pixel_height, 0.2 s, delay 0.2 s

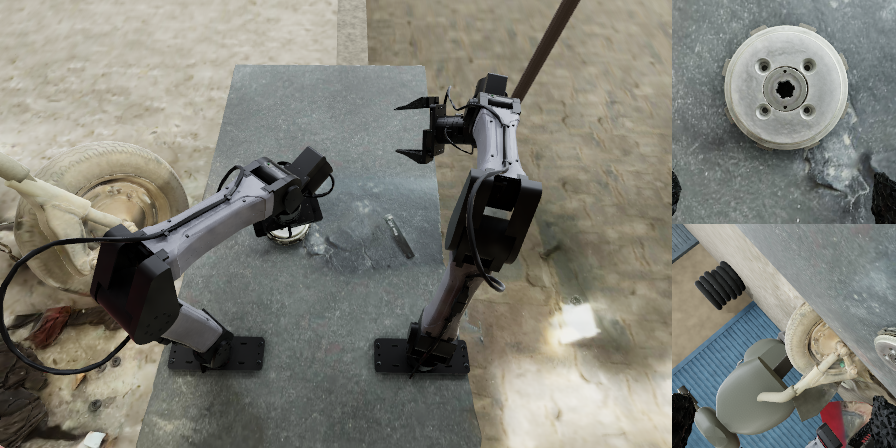R 142 625 570, -83 41 38, 4 72 -69, 88. L -112 717 398, -13 94 33, 95 3 30, 93. Camera 842, 0 88 47, 100 0 0

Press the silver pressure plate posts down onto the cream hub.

R401130216500500500501 L286216128502499499501
